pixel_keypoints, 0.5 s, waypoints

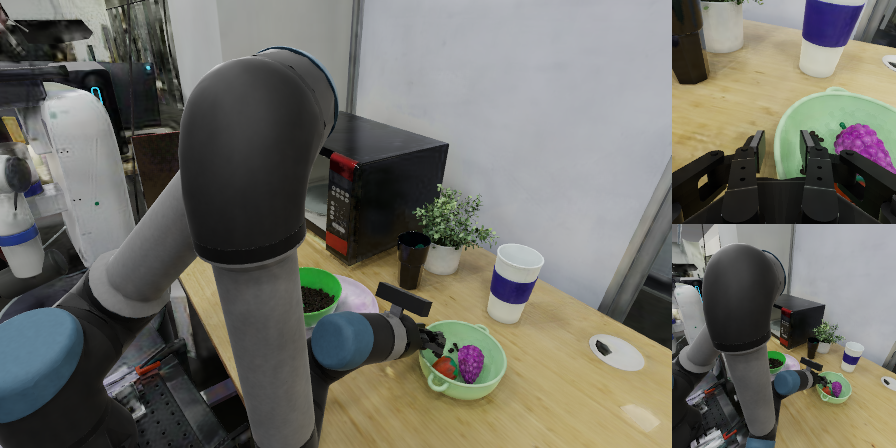R 178 212 737, 61 19 77, 73 25 -64, 32. Camera 589, 1 -87 -49

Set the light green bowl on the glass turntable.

R561667505580655504603671504
